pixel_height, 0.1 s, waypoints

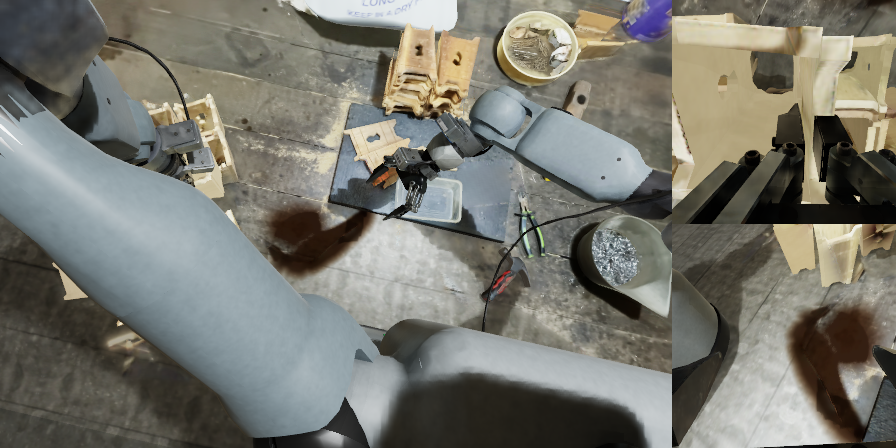R 107 772 218, -71 58 -40, -31 25 92, 101. L -291 751 247, -1 100 7, 30 7 -95, 7. Camera 1069, 3 98 21, 100 -3 0

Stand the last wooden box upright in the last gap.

R375201296500500499501 L192184318500500501493
